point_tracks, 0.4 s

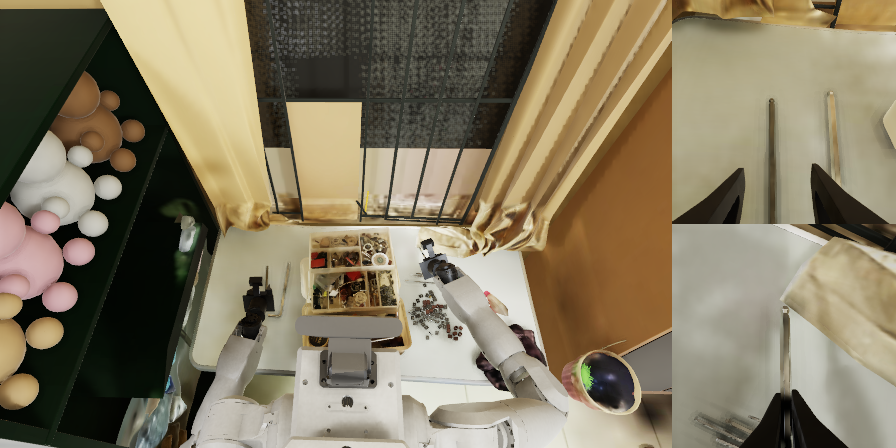R 346 141 1535, -10 -14 99, 93 -35 4, 7. L -259 228 1440, 0 -45 90, 100 -2 -1, 40. Camera 1424, -2 -56 -83
0: (438.2, 269.1, 1.417)
1: (424.0, 262.4, 1.535)
2: (430.5, 259.9, 1.536)
10: (257.2, 309.7, 1.333)
11: (271.6, 288.1, 1.440)
12: (254.8, 288.4, 1.440)

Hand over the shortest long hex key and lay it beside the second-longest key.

0: (457.3, 265.0, 1.309)
1: (433.7, 253.5, 1.414)
2: (438.5, 251.7, 1.419)
10: (248.9, 304.2, 1.265)
11: (272.9, 278.5, 1.347)
12: (257.3, 277.6, 1.368)
